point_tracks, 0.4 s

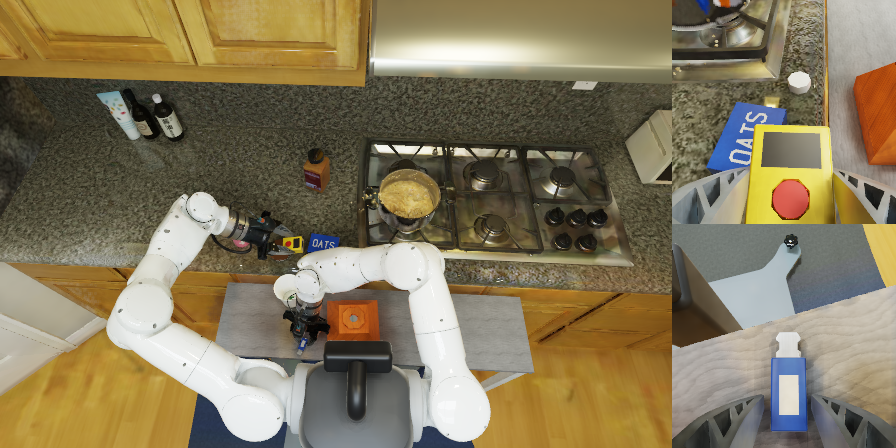R -100 368 1226, -13 81 58, -94 -28 19, 25. L -128 62 1175, 76 29 58, 1 89 -46, 44. Camera 1172, -1 -51 -86
0: (307.3, 315.4, 1.157)
1: (310.8, 343.4, 1.222)
2: (297.4, 338.6, 1.231)
10: (258.6, 233.6, 1.105)
11: (293.0, 254.4, 1.160)
12: (293.8, 235.1, 1.190)

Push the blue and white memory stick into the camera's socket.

0: (307.1, 314.4, 1.148)
1: (306.8, 341.3, 1.216)
2: (300.9, 339.1, 1.219)
10: (258.5, 233.7, 1.105)
11: (293.2, 247.7, 1.170)
12: (293.5, 241.7, 1.180)
